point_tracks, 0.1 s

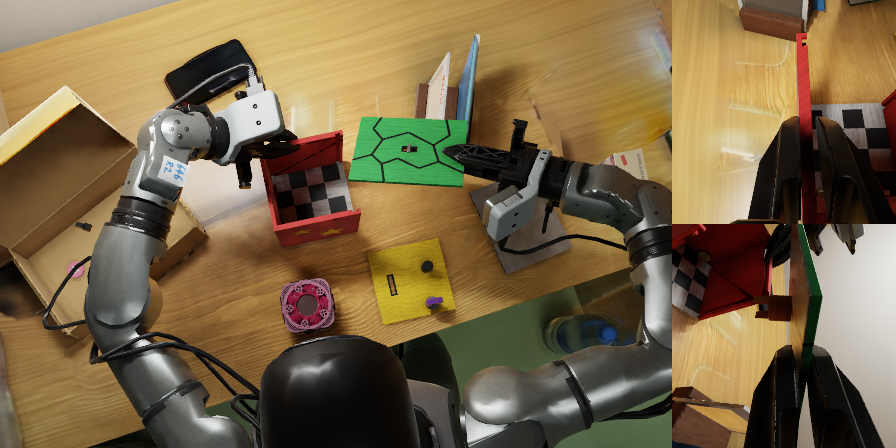R 137 -81 766, -91 -25 33, -11 -61 -79, 4. L -60 -106 843, 75 -4 66, 21 96 -18, 7. Camera 942, 0 -19 -98
0: (556.1, 179.0, 0.726)
1: (451.8, 162.5, 0.775)
2: (452.4, 148.5, 0.756)
10: (208.2, 138.4, 0.764)
11: (291.9, 152.3, 0.840)
12: (287.8, 132.8, 0.845)

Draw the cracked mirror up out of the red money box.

0: (561.4, 182.8, 0.722)
1: (456.6, 157.1, 0.761)
2: (459.5, 144.2, 0.746)
10: (208.2, 140.3, 0.767)
11: (290.3, 151.9, 0.846)
12: (287.2, 137.5, 0.849)
